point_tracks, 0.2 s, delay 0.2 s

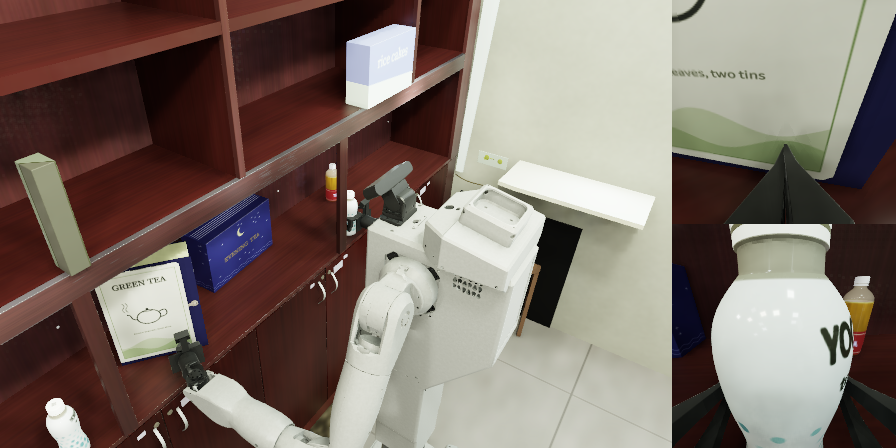R 49 -45 2193, -79 -36 50, 61 -45 65, 89. L -501 382 1628, -49 -39 78, 87 -27 41, 0. Base. Camera 1292, 0 -83 -56
0: (370.0, 223.5, 2.133)
1: (339.6, 219.3, 2.157)
2: (354.6, 208.3, 2.228)
10: (190.0, 365.4, 1.534)
11: (183.3, 341.7, 1.632)
12: (177.1, 344.0, 1.623)
base: (0.000, 0.000, 0.000)

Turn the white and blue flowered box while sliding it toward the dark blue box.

0: (370.0, 223.6, 2.133)
1: (339.5, 219.3, 2.157)
2: (354.7, 208.3, 2.229)
10: (190.1, 361.7, 1.545)
11: (183.6, 338.3, 1.643)
12: (177.4, 340.5, 1.635)
base: (0.000, 0.000, -0.001)
